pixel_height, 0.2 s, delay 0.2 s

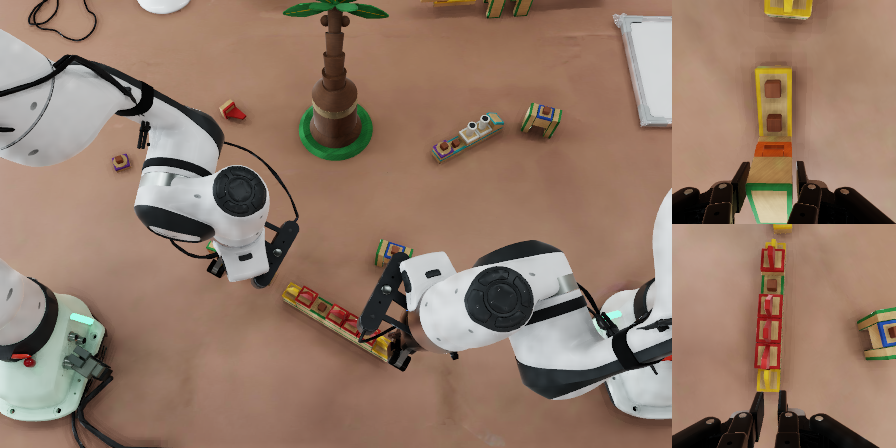R 84 916 206, -23 97 13, 47 -1 89, 17. L -212 993 375, -22 97 11, -45 0 -89, 43. Camera 1048, -2 92 40, 100 2 0

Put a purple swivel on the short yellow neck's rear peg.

R398332132500500500499 L227242099500496499499
